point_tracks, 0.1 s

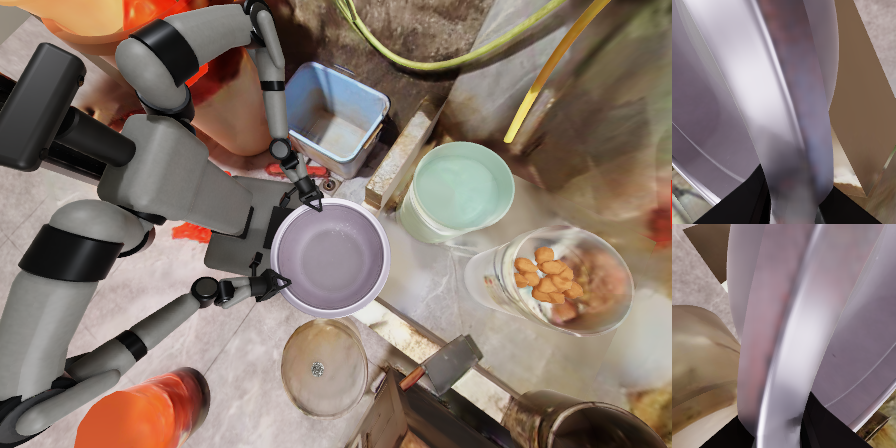R -162 197 742, 68 12 72, 63 -59 -50, 15. L -60 -58 817, 44 71 56, -15 -55 82, 15. Camera 1063, -12 -23 -97
0: (252.2, 286.6, 0.655)
1: (284.1, 285.9, 0.750)
2: (289.6, 281.1, 0.733)
10: (302.1, 181.3, 0.751)
11: (318.9, 205.7, 0.832)
12: (319.8, 210.5, 0.803)

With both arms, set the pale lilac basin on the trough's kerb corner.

0: (253.3, 287.1, 0.661)
1: (286.3, 285.2, 0.751)
2: (289.4, 282.5, 0.741)
10: (303.3, 182.2, 0.757)
11: (320.5, 207.5, 0.830)
12: (320.9, 210.1, 0.813)
